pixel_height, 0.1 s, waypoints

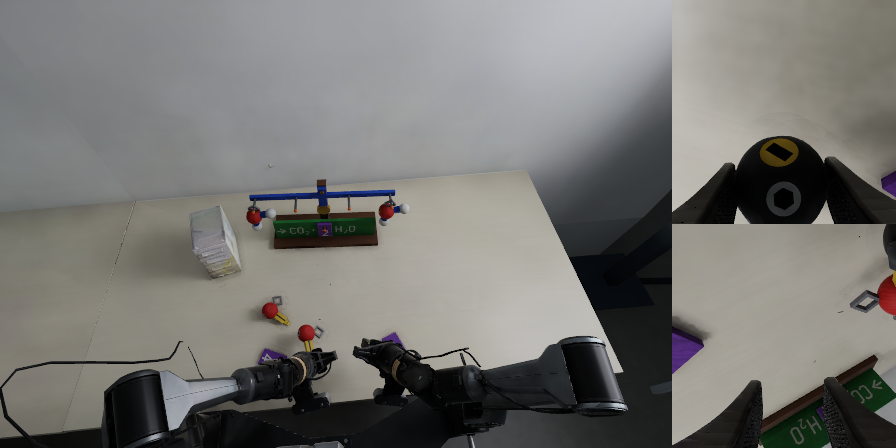R 62 875 239, -40 74 54, -88 -48 1, 35. L -87 929 213, 20 92 34, -93 29 -23, 49. Camera 983, -2 83 56, 100 3 0

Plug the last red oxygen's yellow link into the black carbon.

R366329143492529514499 L306363061504507507457
